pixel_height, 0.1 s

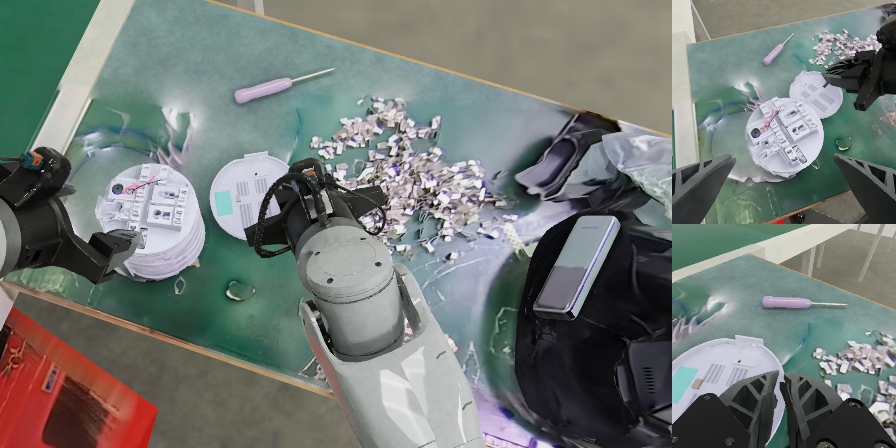R -44 1027 481, -26 58 77, 95 -1 32, 8. L -231 898 388, 37 80 48, 80 -1 -60, 77. Camera 1062, 0 92 39, 100 0 0

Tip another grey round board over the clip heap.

R313169059503498497492 L097214163500500500501
